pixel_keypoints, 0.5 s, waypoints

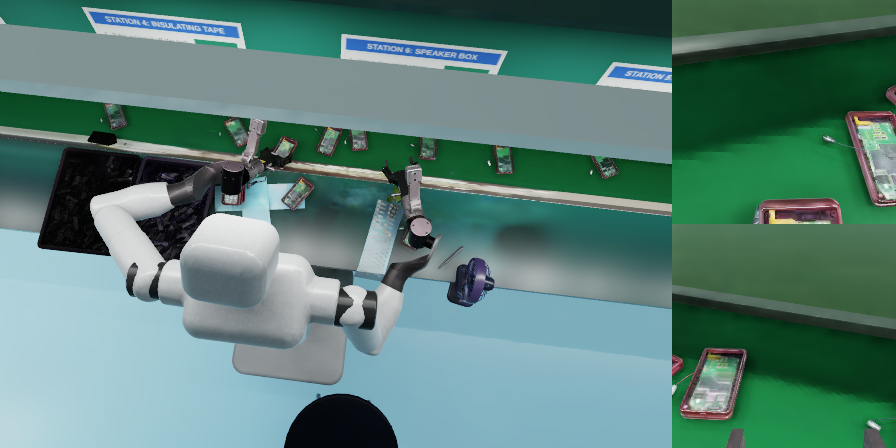R 197 -190 1311, -15 -86 49, 99 -16 3, 71. L -180 -230 1377, 43 -42 80, 88 37 -28, 58. Camera 1336, -1 -23 -97

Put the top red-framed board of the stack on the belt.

L425368524441350532430348518
